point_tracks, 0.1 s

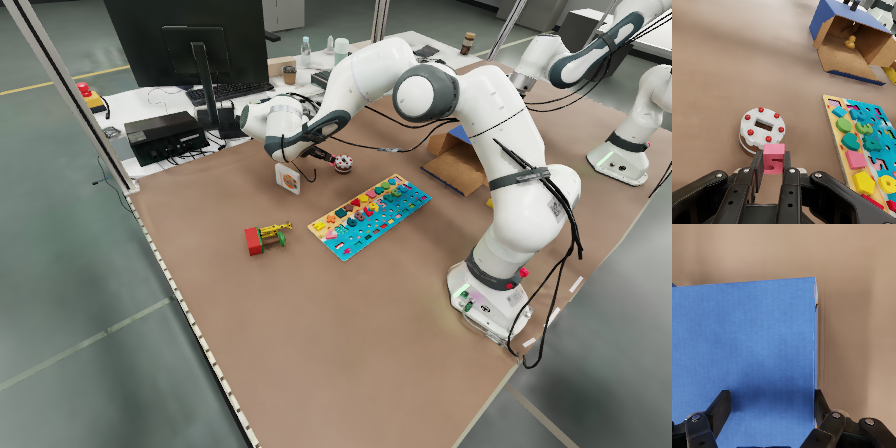R 641 -378 1251, -24 75 62, 71 -30 64, 80. L -22 -235 1096, 68 18 71, 62 38 -68, 22. Camera 752, 8 -66 -75
0: (508.9, 103.2, 1.177)
1: (486.9, 133.6, 1.220)
2: (496.3, 131.0, 1.283)
10: (304.8, 146.8, 1.010)
11: (333.3, 160.2, 1.081)
12: (326.3, 157.5, 1.110)

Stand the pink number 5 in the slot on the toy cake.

0: (508.3, 104.5, 1.181)
1: (486.4, 134.8, 1.223)
2: (495.8, 132.1, 1.287)
10: (299.3, 147.8, 1.024)
11: (327.3, 157.6, 1.100)
12: (324.9, 154.6, 1.111)
